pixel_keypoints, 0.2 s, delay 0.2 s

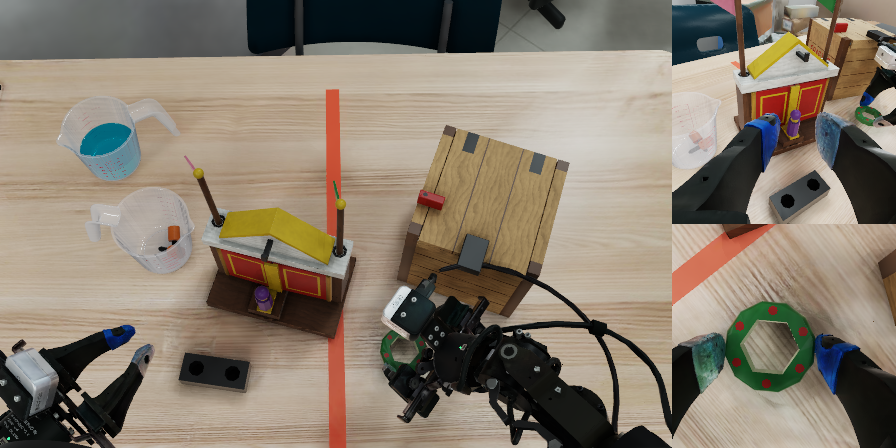R 81 150 852, -47 4 88, 59 -73 35, 56. L -194 115 699, 67 -63 39, 74 57 -36, 24. Camera 865, 0 -43 -90

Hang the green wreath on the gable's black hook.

R605722459533727472554657457 L203808500320698499289651501
